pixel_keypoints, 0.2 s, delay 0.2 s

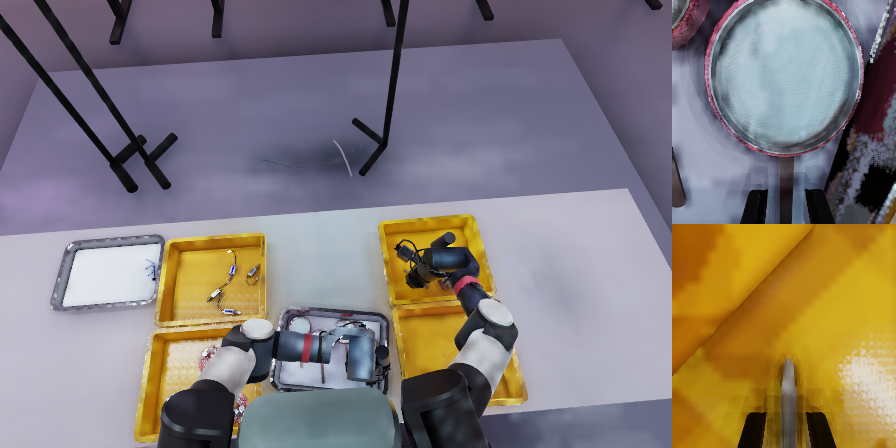R 264 175 1337, -20 32 93, 64 -67 37, 20. L 100 437 1191, 15 48 87, 98 -15 -9, 18. Camera 1274, -1 -49 -87

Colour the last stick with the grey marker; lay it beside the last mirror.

R592566500574585499582570502 L530706500540715500526717500
